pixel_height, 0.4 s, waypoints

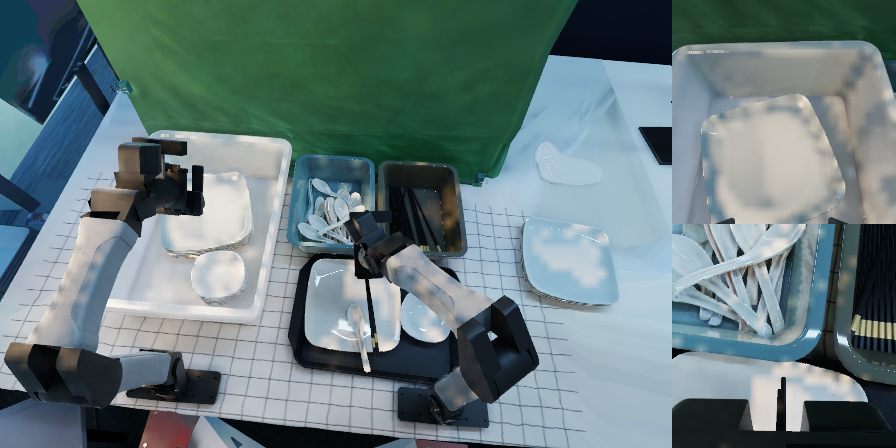R 97 876 381, -4 89 45, 100 1 7, 6. L -311 714 474, 6 70 71, 100 1 -9, 73. Camera 966, 2 86 51, 100 -3 0

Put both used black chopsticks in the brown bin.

R371275110498499498494 L185203252
